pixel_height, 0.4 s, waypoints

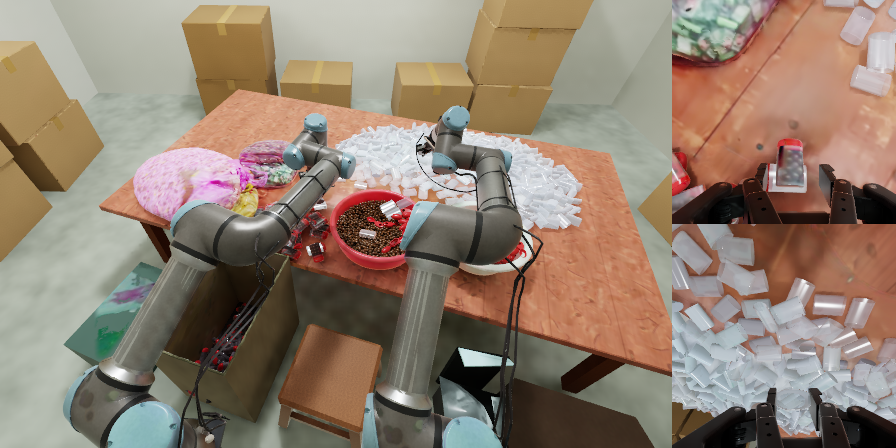R 361 763 1102, -1 81 59, -98 12 -17, 35. L -67 867 1011, -1 99 13, 96 -3 28, 55. Camera 952, 0 73 69, 100 0 0

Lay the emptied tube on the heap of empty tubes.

R429149149524533514481 L318188086500500500499
